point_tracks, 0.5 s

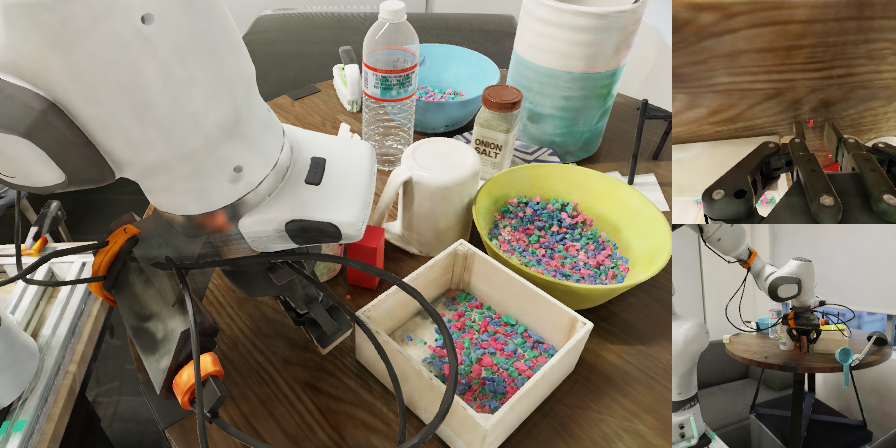R -15 91 483, 26 60 75, -56 -54 63, 27. Camera 407, -3 -75 -66
0: (270.8, 250.1, 0.392)
1: (333.6, 345.3, 0.468)
2: (304.8, 310.3, 0.497)

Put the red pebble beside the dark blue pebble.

0: (274.7, 255.0, 0.396)
1: (328.5, 338.9, 0.479)
2: (316.2, 324.0, 0.492)
